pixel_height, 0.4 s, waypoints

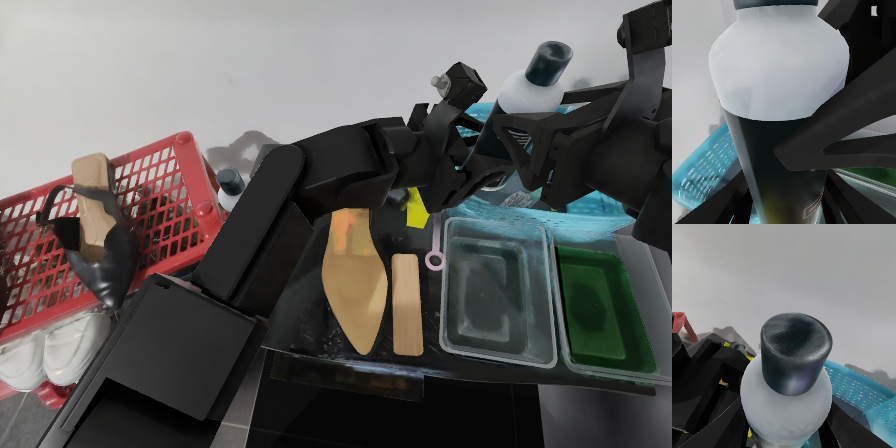R 163 254 239, -39 38 84, 91 0 42, 46. L 154 308 240, 95 21 22, 23 0 -97, 46. Camera 480, -7 89 45, 100 8 0

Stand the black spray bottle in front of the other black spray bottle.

R524116226500500500488 L496151173500500501484
